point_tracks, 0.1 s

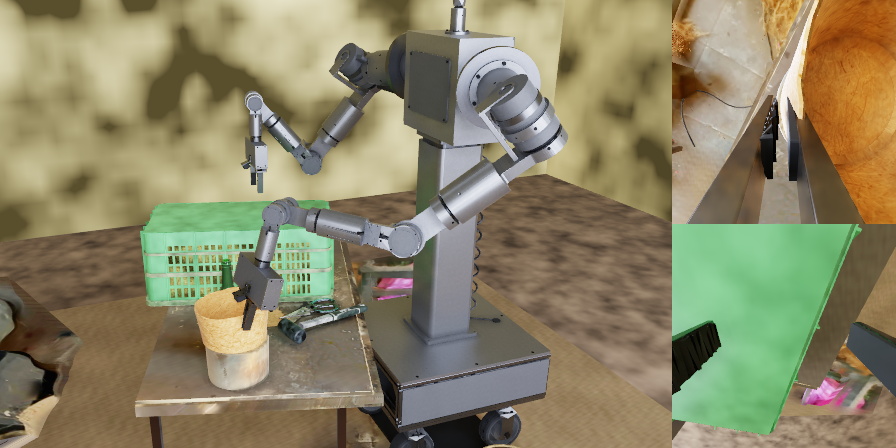R -288 -140 2409, -2 94 34, -34 -33 88, 96. L -228 255 1686, -26 93 27, -53 -37 76, 6. Camera 1013, 0 -94 -34
0: (256.1, 153.3, 2.368)
1: (260.7, 190.0, 2.358)
2: (253.3, 181.2, 2.460)
10: (257.2, 281.7, 1.654)
11: (244.2, 321.8, 1.696)
12: (248.5, 326.8, 1.676)

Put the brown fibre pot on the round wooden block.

10: (257.2, 281.9, 1.655)
11: (241.4, 319.0, 1.709)
12: (251.5, 330.4, 1.663)
